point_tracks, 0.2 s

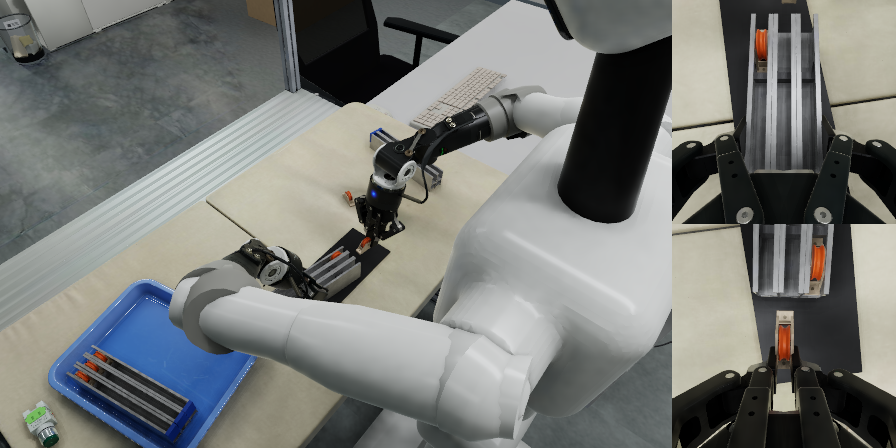R 81 35 1058, -15 75 64, -66 -56 50, 14. L -47 126 1009, 42 30 86, 64 57 -51, 64. Camera 881, 0 -66 -75
0: (383.6, 197.9, 0.981)
1: (377.2, 244.1, 1.050)
2: (366.8, 235.4, 1.067)
10: (285.4, 270.6, 0.907)
11: (326.5, 295.3, 0.988)
12: (302.3, 270.3, 1.031)

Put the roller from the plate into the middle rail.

0: (382.7, 199.1, 0.987)
1: (373.9, 243.2, 1.059)
2: (367.8, 238.0, 1.069)
10: (285.3, 270.6, 0.907)
11: (320.3, 289.1, 0.998)
12: (308.0, 276.3, 1.020)
